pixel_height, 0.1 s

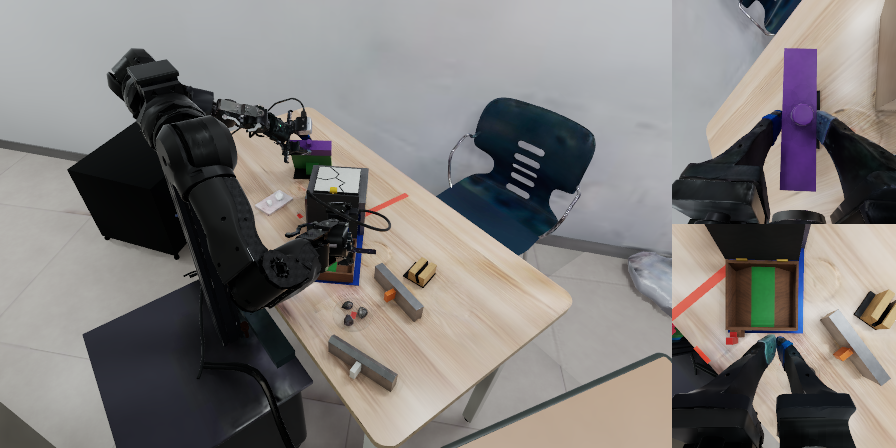R 2 705 658, 5 82 57, 100 1 -10, 0. L -85 695 1092, 66 66 36, -3 50 -86, 32. Camera 825, 0 68 73, 100 0 0

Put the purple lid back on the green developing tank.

R338254120500500500500 L309149119500500499468
